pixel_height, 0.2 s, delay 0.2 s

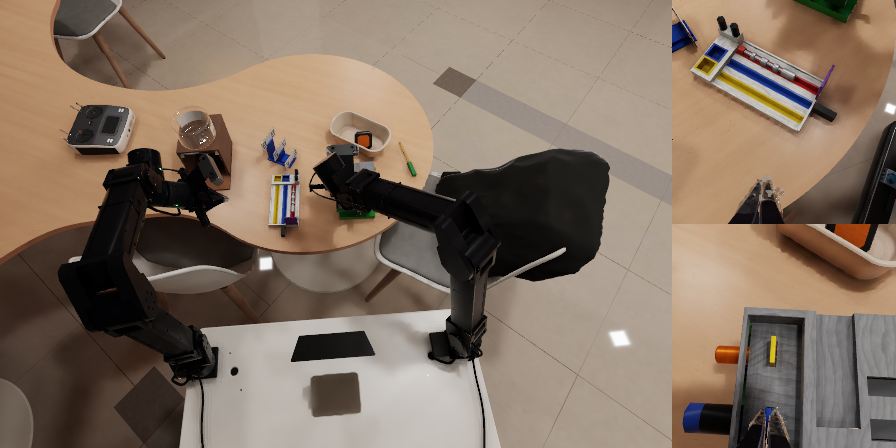R 10 821 562, -3 73 68, 100 0 4, 2. L -282 760 471, 62 70 35, 48 0 -87, 0. Camera 927, -1 88 47, 100 1 0

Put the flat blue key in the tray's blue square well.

R340171147501496500498 L223199167500500500501
